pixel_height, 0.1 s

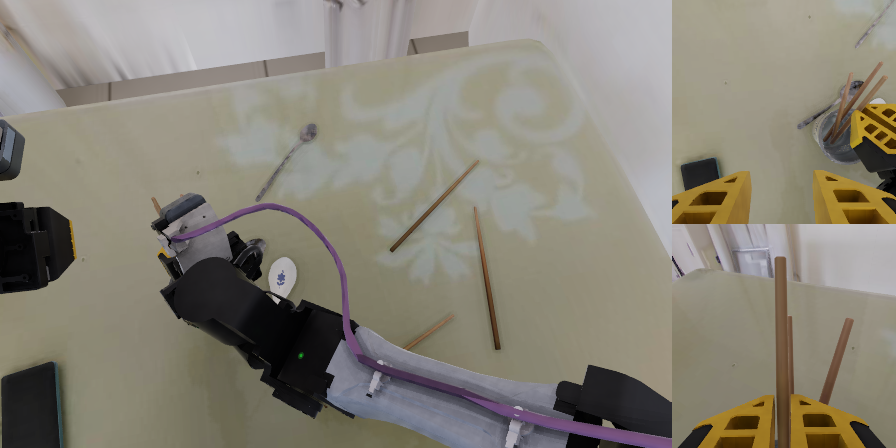R -183 511 200, -66 33 67, 74 16 66, 4. L -271 395 156, -3 89 45, 99 -2 11, 28. Camera 698, 0 92 40, 100 0 0

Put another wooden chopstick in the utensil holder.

R184251172501499502496 L036242303500500500501
